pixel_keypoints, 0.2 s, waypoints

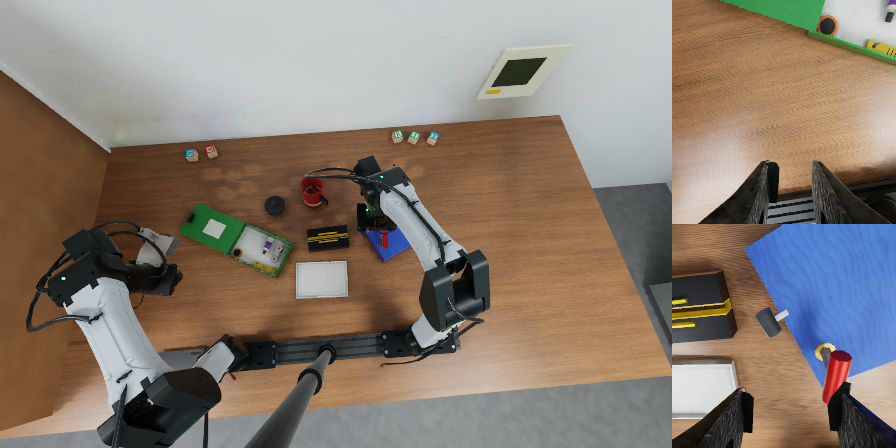R 106 8 800, 2 36 93, 100 -2 -1, 52. L -394 127 683, 4 15 99, 99 11 -6, 26. Camera 896, -1 -34 -94

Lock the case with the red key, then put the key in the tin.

R547479483527509482554499491 L303581500347580500331576500
